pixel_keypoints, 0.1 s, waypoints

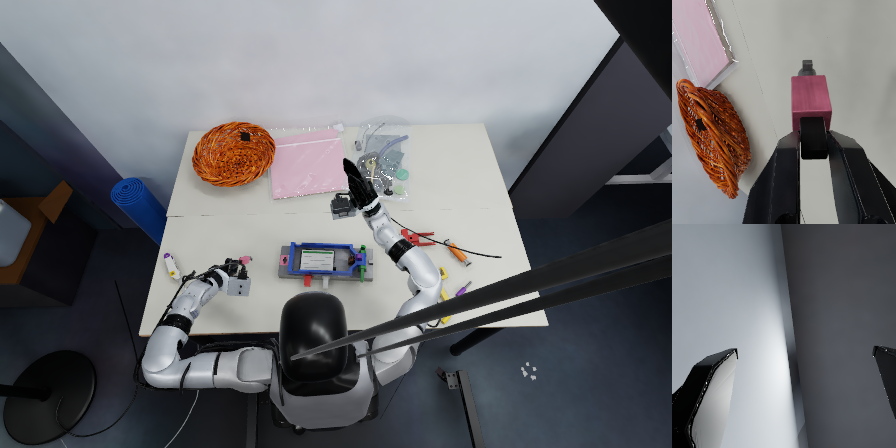R 28 -120 783, -46 -65 -61, 12 63 -77, 66. L -288 117 1015, 28 -29 92, -23 90 36, 12. Camera 1046, -2 -49 -87

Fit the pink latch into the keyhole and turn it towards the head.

R538472496520398495529428487 L380581498404563498407554503
